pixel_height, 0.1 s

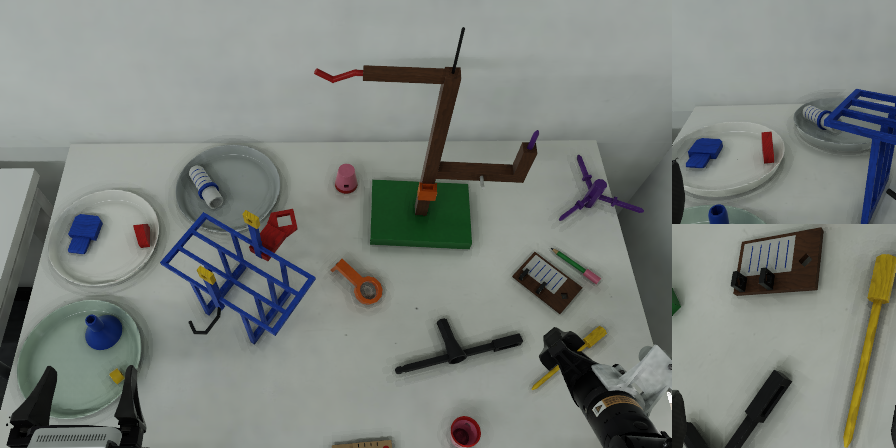R 317 781 239, 6 72 70, 70 47 -54, 85. L -294 713 195, -2 8 100, 100 2 2, 89. Camera 912, 0 87 50, 100 0 0

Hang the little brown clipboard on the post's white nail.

R575350126489515514499
